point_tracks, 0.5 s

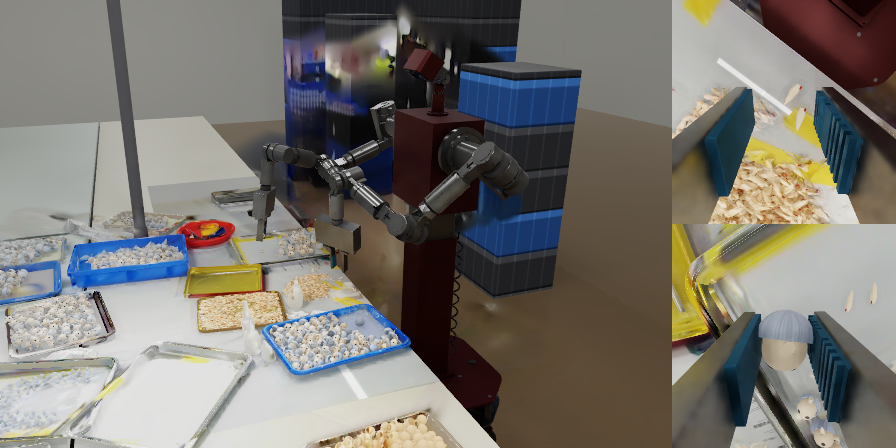R -259 42 2077, -12 96 25, 12 -24 96, 24. L 10 134 1938, 4 86 52, 83 26 -50, 34. Camera 839, 0 -94 -34
0: (264.3, 202.5, 2.047)
1: (259.5, 237.8, 2.056)
2: (262.6, 234.5, 2.099)
10: (337.7, 234.1, 1.876)
11: (346.0, 268.2, 1.924)
12: (332.2, 263.2, 1.951)

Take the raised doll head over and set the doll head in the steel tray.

0: (264.3, 202.5, 2.047)
1: (259.9, 237.4, 2.061)
2: (262.2, 234.9, 2.093)
10: (336.5, 235.8, 1.874)
11: (342.4, 273.5, 1.897)
12: (330.3, 268.6, 1.932)
